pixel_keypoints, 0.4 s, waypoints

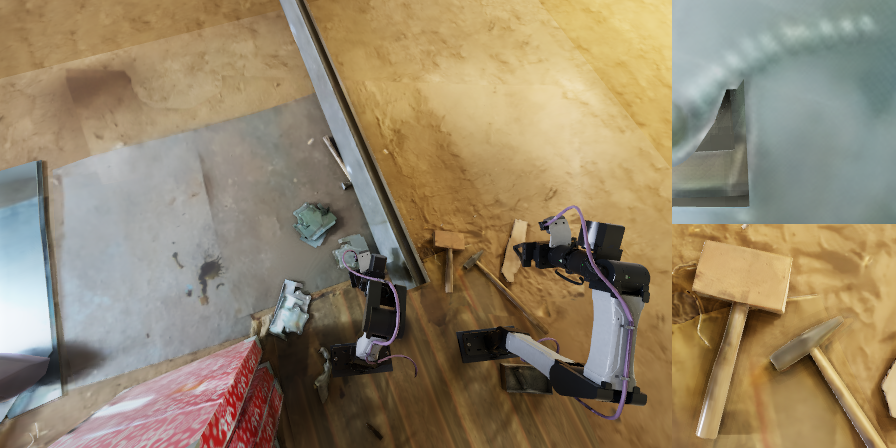R 562 66 804, -4 -16 99, 100 -9 3, 90. L 112 193 1156, -13 -8 99, 96 -26 10, 82. Camera 1204, 0 -30 -95

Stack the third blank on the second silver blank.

R732552500 L533582506535564505515574503
